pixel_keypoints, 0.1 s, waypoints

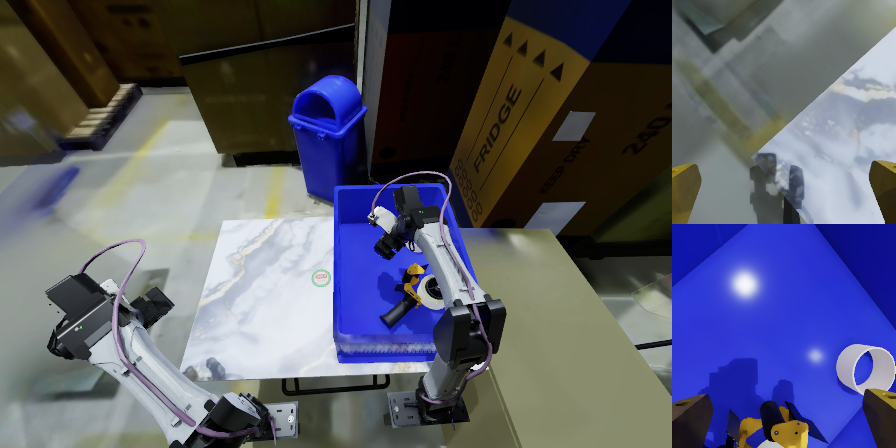R 171 46 831, -12 24 96, 63 -73 26, 86. L -450 222 603, -39 29 87, 62 -62 48, 94. Camera 889, -1 -63 -78

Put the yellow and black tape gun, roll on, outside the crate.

R577522486554561478573518490 L287648500327617500278676500
